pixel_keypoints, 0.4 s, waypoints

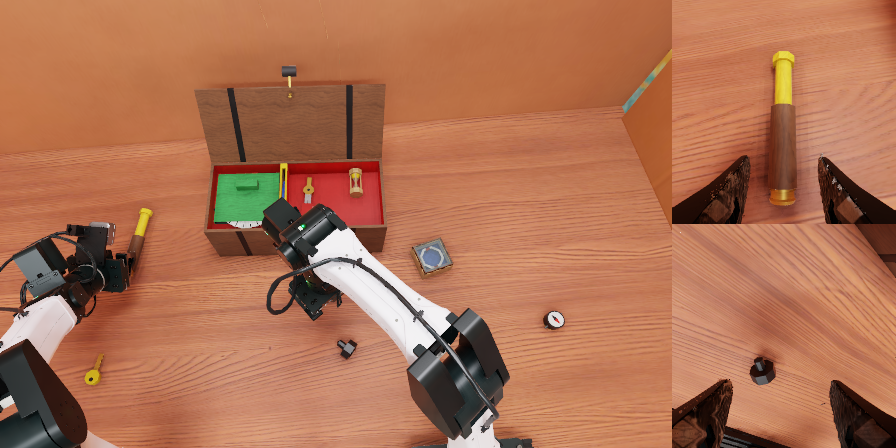R -10 126 799, 9 45 89, 75 -62 24, 62. L -440 66 910, 7 -32 94, 100 7 -5, 50. Camera 909, -1 -43 -90

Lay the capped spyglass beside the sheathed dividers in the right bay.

R489623525490691506519633517 L250588500304551500268547500
